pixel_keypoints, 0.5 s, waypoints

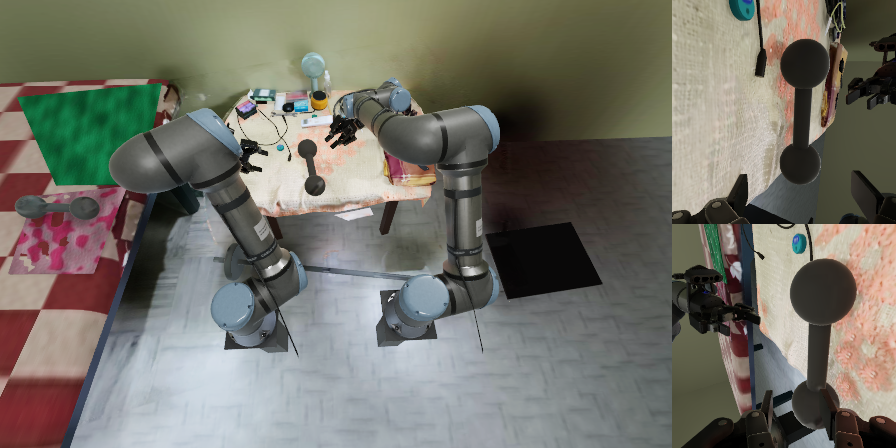R -22 -315 1148, -77 61 18, 47 35 81, 44. L -272 -237 1139, 90 19 40, 43 -54 -72, 88. Camera 1469, -1 -48 -88

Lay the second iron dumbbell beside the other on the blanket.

R518348500489371496499387504 L429390540463391536453418535
